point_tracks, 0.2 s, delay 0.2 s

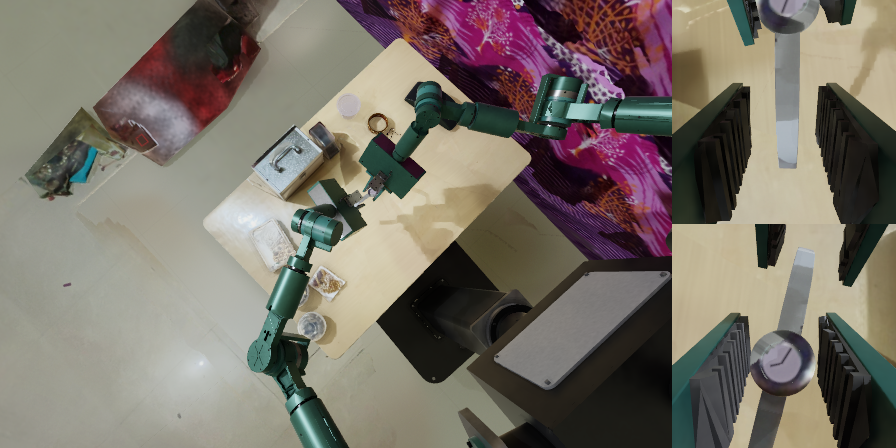R 101 -89 1022, -32 46 83, -73 -67 10, 29. L 57 -61 1024, 44 -19 88, 57 82 -11, 28. Camera 1142, 0 -13 -99
0: (391.2, 166.4, 0.923)
1: (378.8, 197.8, 1.020)
2: (365.7, 186.0, 1.025)
10: (337.8, 208.6, 0.919)
11: (361.5, 209.1, 1.021)
12: (351.6, 195.1, 1.027)

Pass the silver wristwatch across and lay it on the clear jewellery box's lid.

0: (390.9, 166.7, 0.921)
1: (374.5, 194.6, 1.019)
2: (369.2, 189.8, 1.021)
10: (338.6, 209.4, 0.931)
11: (359.0, 205.7, 1.036)
12: (354.9, 200.0, 1.038)
